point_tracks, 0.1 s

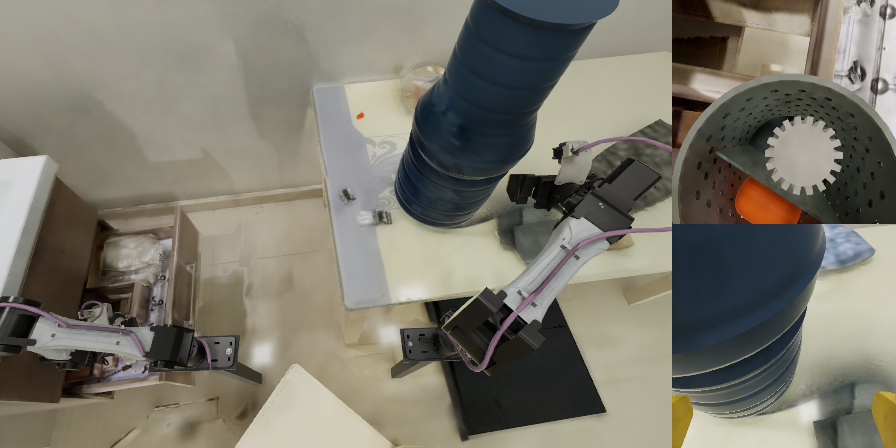R 429 -96 726, -3 -49 87, 100 -2 2, 94. L -665 322 1054, -16 -7 98, 94 -31 13, 76. Camera 1286, 0 -48 -88
0: (575.1, 203.7, 0.621)
1: (512.3, 179.2, 0.725)
2: (566.0, 178.0, 0.727)
10: (98.6, 345.6, 0.935)
11: (134.8, 323.6, 1.060)
12: (102.6, 334.7, 1.047)

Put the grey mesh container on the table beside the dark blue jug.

10: (96.7, 344.1, 0.931)
11: (131.9, 322.5, 1.055)
12: (101.6, 332.5, 1.042)
